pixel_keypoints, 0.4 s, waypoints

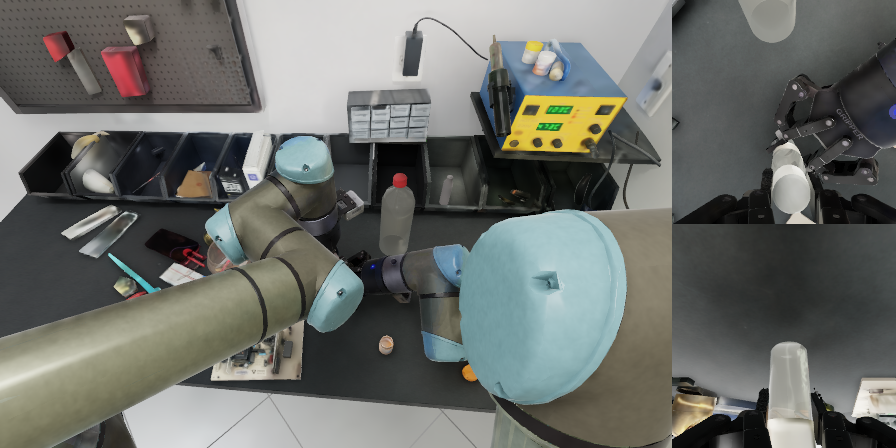R -7 138 800, -71 21 67, -26 80 -54, 35. L -16 83 719, 10 56 82, 57 65 -51, 30. Camera 761, -6 -63 -77

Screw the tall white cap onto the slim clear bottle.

R537579502498582490496594513 L485513501494564511491552491
